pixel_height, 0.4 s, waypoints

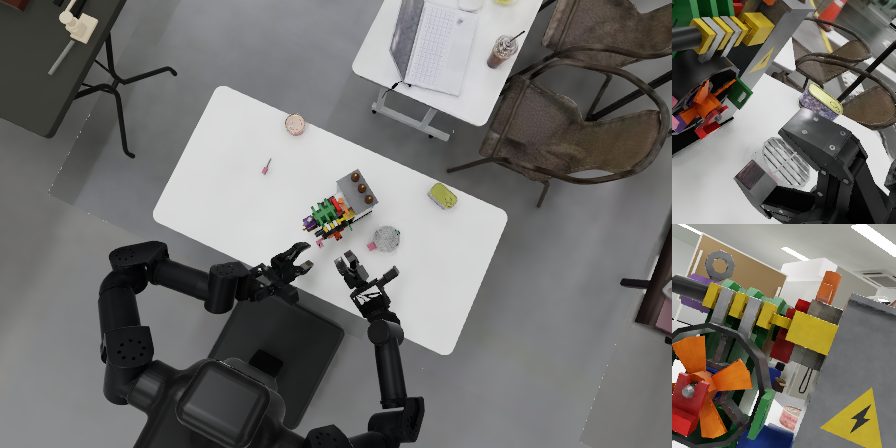R 14 1229 29, -54 -2 84, 29 93 21, 106. L -85 1200 19, 76 45 47, 8 65 -76, 68. Camera 1383, 0 100 10, 100 0 0

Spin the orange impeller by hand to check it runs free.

R334247169481503530501 L306253140501480483501
